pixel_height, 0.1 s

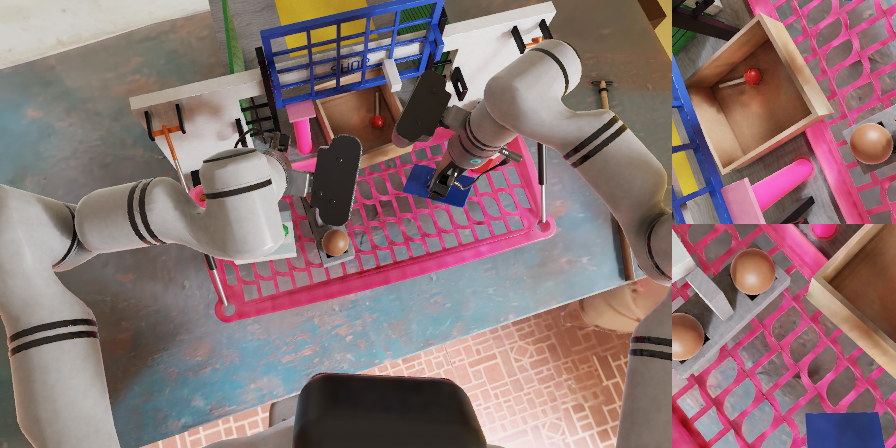R 158 765 303, -12 99 7, 42 -1 91, 14. L -79 694 304, 0 88 48, -17 47 -86, 32. Camera 992, 0 96 29, 100 0 0

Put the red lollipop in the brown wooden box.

R405184240497490514486 L246168317486467477501
